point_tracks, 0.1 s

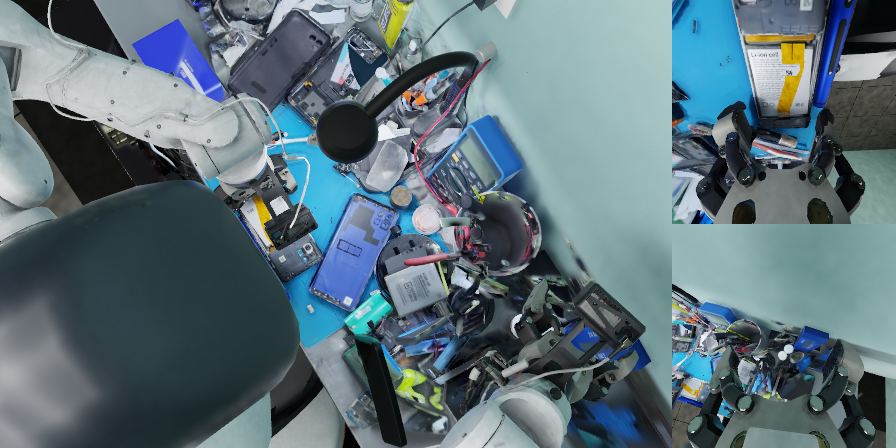R 288 109 966, 54 -51 67, 73 68 -8, 120. L -120 -43 1276, 8 28 96, -84 53 -9, 88. Camera 1269, 0 -16 -99
0: (546.4, 383.9, 0.885)
1: (539.6, 276.8, 0.972)
2: (631.5, 359.9, 0.960)
10: (243.2, 168.7, 1.161)
11: (227.1, 214.4, 1.271)
12: (287.7, 177.2, 1.281)

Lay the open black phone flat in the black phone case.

0: (534.2, 379.6, 0.889)
1: (506.8, 278.5, 0.984)
2: (607.5, 346.1, 0.976)
10: (243.0, 168.8, 1.168)
11: (234.7, 208.8, 1.280)
12: (279.1, 181.5, 1.287)
